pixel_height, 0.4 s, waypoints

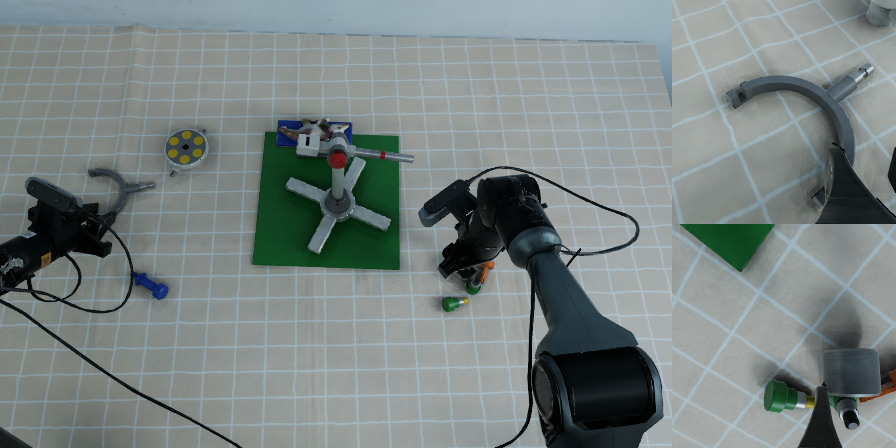R 210 859 312, 0 100 0, 79 0 61, 46. L -388 886 400, 35 64 68, 89 -1 -45, 29. Camera 927, 0 92 40, 100 0 0

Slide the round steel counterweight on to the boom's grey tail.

R467261061500499500501 L101215037499500500499
